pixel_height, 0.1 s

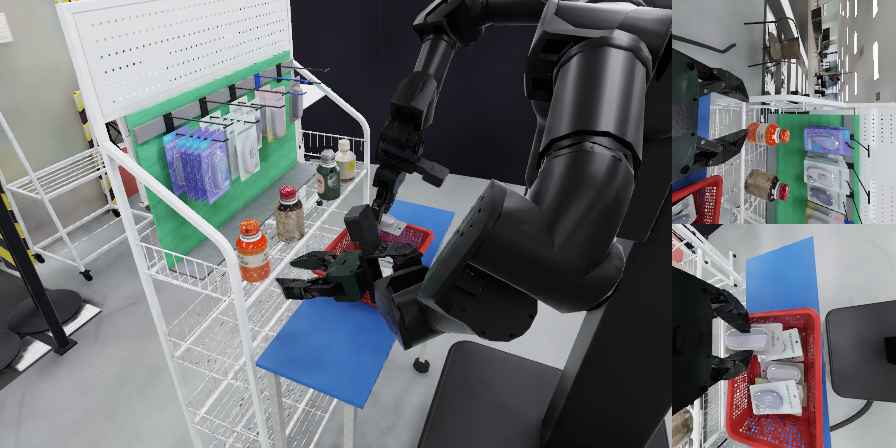R 115 613 991, -13 98 15, -49 7 -87, 37. L -96 531 659, -87 29 40, 42 0 91, 54. Camera 618, 0 54 84, 100 0 0

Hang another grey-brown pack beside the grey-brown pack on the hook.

R381215013499499502486 L285273087500500500501
